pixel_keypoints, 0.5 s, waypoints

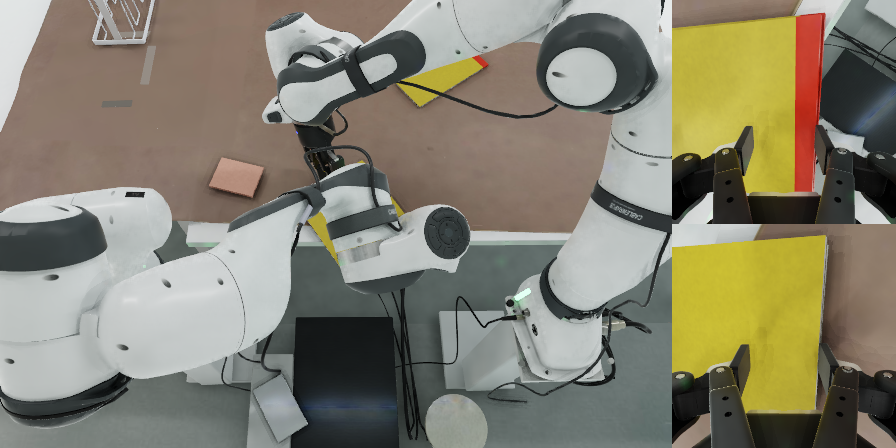R -10 -85 1038, 22 73 64, -49 -49 72, 55. L 87 47 976, -17 11 98, 50 87 -1, 55. Camera 926, -2 -43 -90

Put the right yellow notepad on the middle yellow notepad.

R477365500503448500484423504 L568536495556563497538517493
